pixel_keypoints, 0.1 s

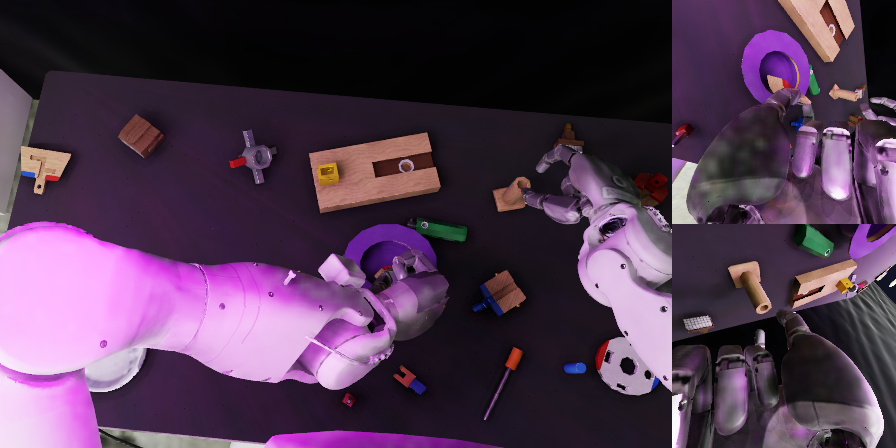R 306 -65 889, -41 -4 91, -57 79 -22, 35, tips -48 -74 199, -45 -117 200, -24 -78 97, -4 -79 90, 16 -86 80. L 101 66 837, 2 -48 87, 99 -9 -6, 13, tips -40 89 191, -41 111 192, -24 82 99, -5 83 92, 16 87 82. Camera 953, 0 -26 -97

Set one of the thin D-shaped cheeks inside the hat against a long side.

R763434500708415501689460499 L564641517565554508550553506t500500500
